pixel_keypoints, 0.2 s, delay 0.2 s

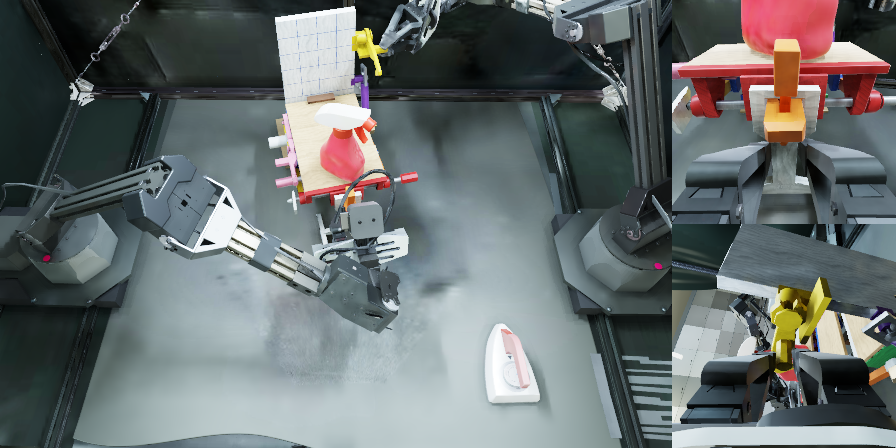R 82 -304 872, -74 62 -25, -5 33 94, 12. L 20 -17 872, -19 -67 71, 98 -18 10, 19. Camera 810, -1 -54 -84

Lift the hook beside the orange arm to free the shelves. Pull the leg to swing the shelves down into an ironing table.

R595184500549231507546243493 L528569515517492513506495515
